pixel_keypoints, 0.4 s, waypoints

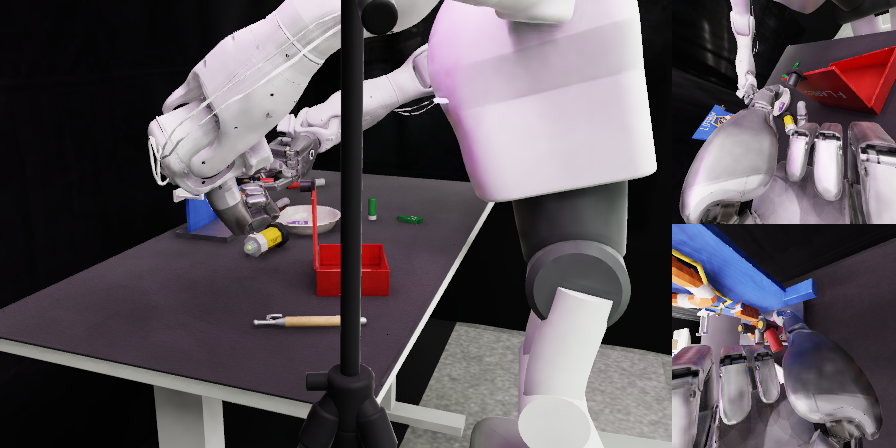R -180 -97 1410, -94 35 -8, -18 -28 94, 29, tips -51 -76 195, -47 -113 195, -28 -78 95, -8 -81 90, 11 -88 80. L -78 -55 985, 76 -13 63, -7 96 28, 32, tips -50 79 190, -48 119 191, -28 84 91, -7 86 85, 10 93 75. Camera 391, 0 -96 -28

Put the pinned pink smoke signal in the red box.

R470410500421437510420434490t504493497i502506498 L384459500450473500451421499t500500500i500500500m500500500
